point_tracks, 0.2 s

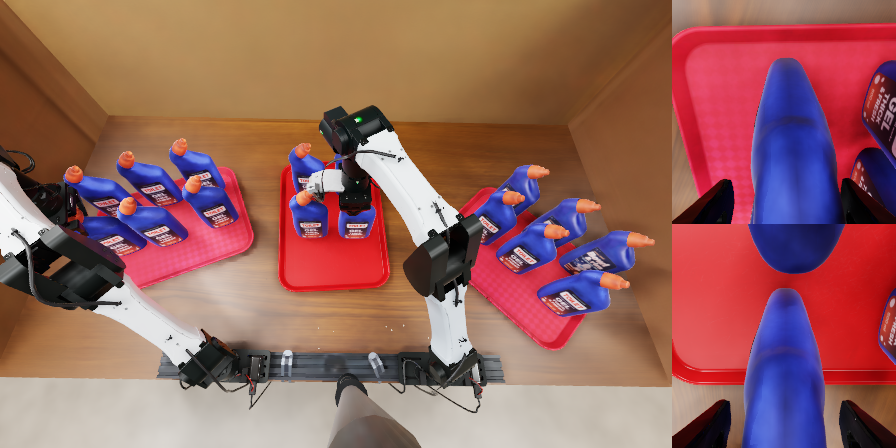R 38 -51 718, -1 43 90, -3 -90 43, 54. L -579 -1 689, -2 40 92, -37 -85 36, 53. Camera 811, 1 -42 -91
0: (355.8, 173.0, 0.610)
1: (353.0, 216.5, 0.702)
2: (351.4, 189.4, 0.734)
10: (34.0, 198.6, 0.579)
11: (79.9, 210.3, 0.702)
12: (82.2, 237.7, 0.676)

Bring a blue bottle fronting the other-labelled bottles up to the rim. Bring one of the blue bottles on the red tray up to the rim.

0: (356.5, 170.8, 0.589)
1: (352.9, 218.0, 0.681)
2: (350.2, 182.8, 0.718)
10: (26.3, 194.9, 0.559)
11: (72.0, 201.9, 0.685)
12: (76.1, 238.2, 0.656)
